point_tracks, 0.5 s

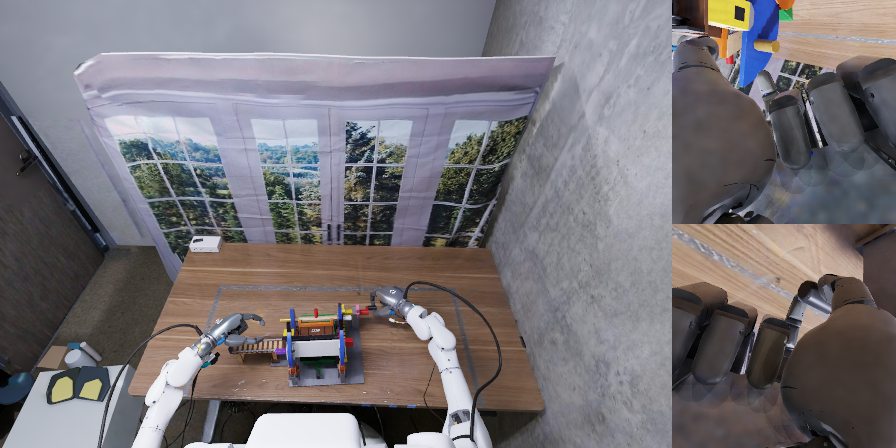R 148 330 1387, -24 58 78, 4 81 -58, 15, tips -68 -149 224, -67 -172 225, -35 -148 128, -15 -150 123, 1 -156 117. L -257 370 1206, 78 42 47, -4 -71 70, 43, tips -61 144 221, -60 197 222, -27 155 120, -5 155 118, 13 161 109. Camera 1312, -1 -70 -71
0: (384.2, 295.1, 1.293)
1: (373.0, 303.6, 1.397)
2: (374.0, 312.1, 1.377)
3: (-0.068, -0.149, 0.224)
4: (-0.067, -0.172, 0.225)
5: (-0.035, -0.148, 0.128)
6: (-0.015, -0.150, 0.123)
7: (0.001, -0.156, 0.117)
10: (228.7, 322.2, 1.149)
11: (261.9, 323.8, 1.228)
12: (259.9, 340.9, 1.184)
13: (-0.061, 0.144, 0.221)
14: (-0.060, 0.197, 0.222)
15: (-0.027, 0.155, 0.120)
16: (-0.005, 0.155, 0.118)
17: (0.013, 0.161, 0.109)

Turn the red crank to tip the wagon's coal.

0: (385.4, 290.1, 1.264)
1: (373.7, 300.3, 1.365)
2: (374.2, 305.3, 1.353)
10: (228.7, 322.2, 1.149)
11: (261.9, 323.5, 1.228)
12: (259.9, 341.1, 1.183)
13: (-0.061, 0.145, 0.221)
14: (-0.060, 0.196, 0.222)
